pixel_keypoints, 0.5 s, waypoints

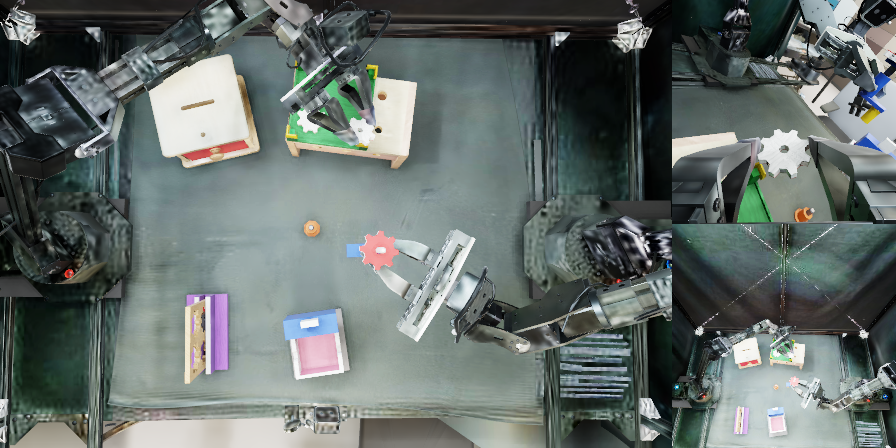R 48 33 606, -87 -50 3, -50 86 -6, 17. L 38 -140 672, 62 74 26, -56 65 -52, 44. Camera 884, 2 -6 -100

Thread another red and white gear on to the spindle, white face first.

R615605500540527499532546501 L478263449530373442535366418
